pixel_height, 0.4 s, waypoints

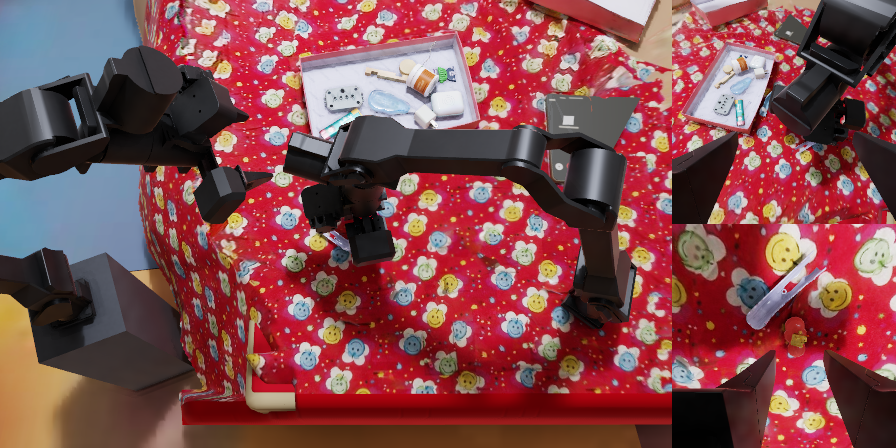R 23 874 343, -1 100 5, -19 -5 98, 35. L -116 649 348, 70 66 28, 38 -2 -93, 86. Camera 934, -2 94 35, 100 2 0

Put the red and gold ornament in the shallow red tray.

R360225020500496501499 L251147285500500500500
